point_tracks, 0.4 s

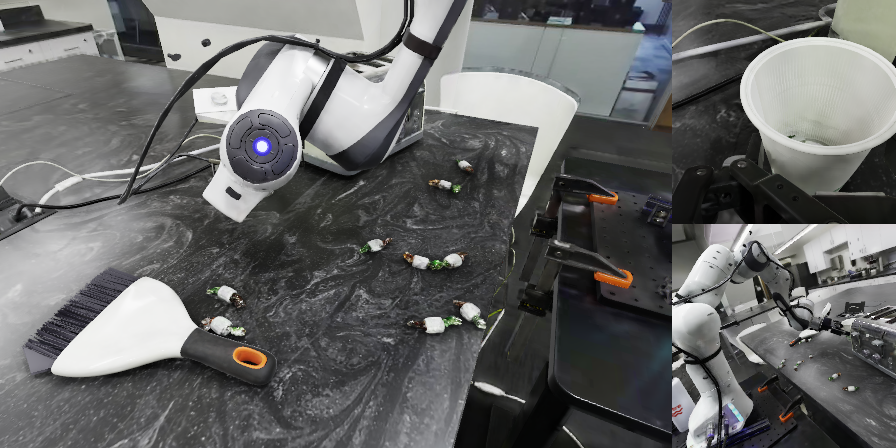R -140 -105 703, -21 -10 97, 97 -14 19, 88. Camera 385, 0 -81 -59
0: (259.8, 162.4, 0.586)
1: (228.2, 169.2, 0.692)
2: (288.2, 162.7, 0.713)

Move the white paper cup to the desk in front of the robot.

0: (254.5, 165.6, 0.596)
1: (224.0, 172.5, 0.702)
2: (283.1, 165.1, 0.723)
